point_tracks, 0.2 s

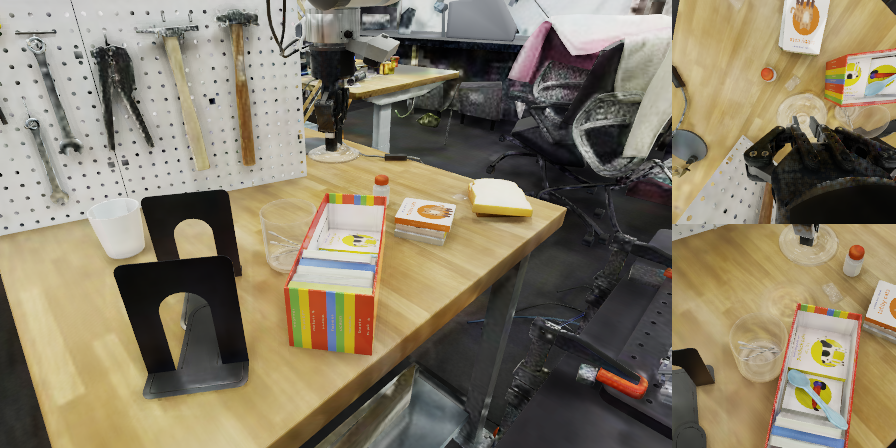R -4 -153 737, 1 87 49, -27 47 -84, 26. Camera 382, -1 -87 -49
0: (332.6, 73.4, 0.678)
1: (337.2, 138.2, 0.756)
2: (330.4, 145.6, 0.718)

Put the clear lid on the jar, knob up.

0: (331.4, 74.6, 0.678)
1: (334.2, 141.3, 0.745)
2: (331.2, 144.6, 0.728)
